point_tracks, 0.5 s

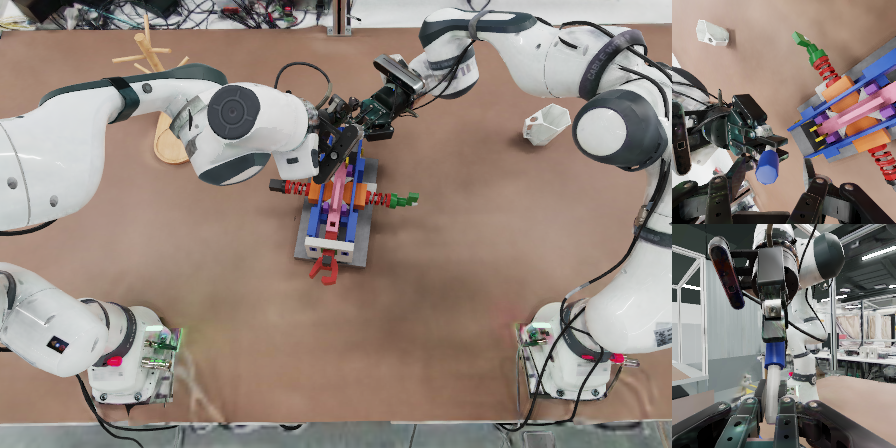R 24 -190 863, -69 62 -37, -72 -65 24, 12. L 1 -186 820, 40 -13 91, -57 75 35, 58. Camera 1039, 0 -34 -94
0: (382.9, 107.4, 0.907)
1: (352.6, 140.7, 0.859)
2: (341.7, 131.7, 0.867)
10: (310.1, 128.4, 0.711)
11: (326.1, 149.1, 0.834)
12: (347.7, 117.5, 0.806)

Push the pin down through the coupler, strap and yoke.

0: (382.9, 107.4, 0.907)
1: (350.5, 138.9, 0.861)
2: (343.7, 133.4, 0.866)
10: (313.8, 125.6, 0.718)
11: (332.3, 143.7, 0.837)
12: (349.1, 118.9, 0.815)
